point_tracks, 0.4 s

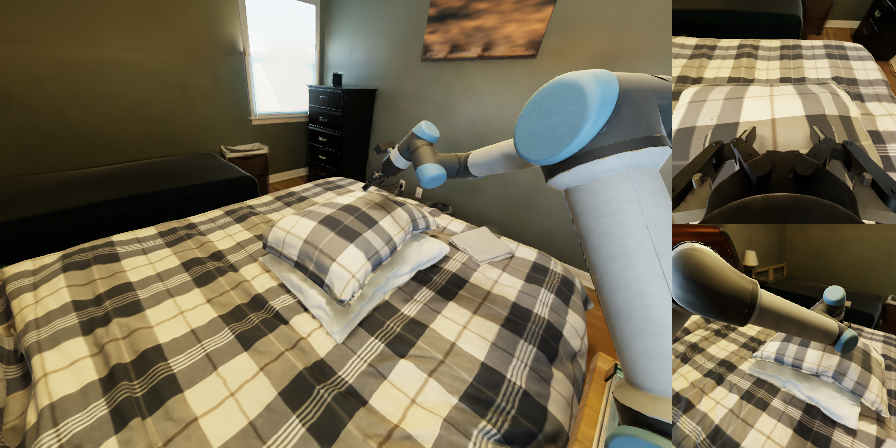R 140 -147 964, -47 44 77, 71 -33 62, 85. Camera 644, 5 -86 -51
0: (392.0, 166.7, 0.872)
1: (363.4, 189.2, 0.931)
2: (380.3, 182.8, 0.997)

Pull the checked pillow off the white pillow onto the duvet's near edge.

0: (365.2, 166.0, 0.962)
1: (340.3, 186.0, 1.020)
2: (356.9, 180.4, 1.087)
